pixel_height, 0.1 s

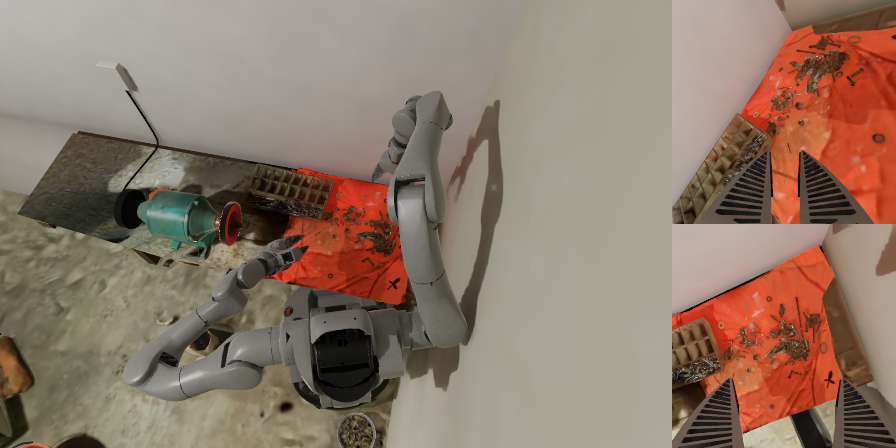R 155 1061 687, -6 100 1, 81 5 -59, 119. L -147 1263 592, 44 64 63, 32 55 -78, 32. Camera 1418, -2 88 47, 100 2 0

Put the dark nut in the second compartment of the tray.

L307234165498524520501
